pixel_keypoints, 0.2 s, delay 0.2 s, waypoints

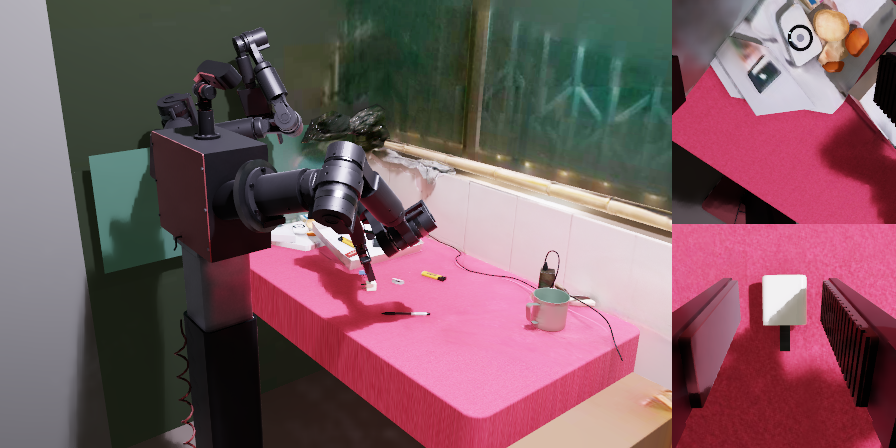R 103 151 1937, 31 88 37, 12 35 -93, 42. L -235 -280 2232, 22 83 52, 95 -7 -29, 86. Camera 861, 0 -94 -34

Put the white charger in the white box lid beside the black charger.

R522534505532577507535592503 L423335501446379501419384501
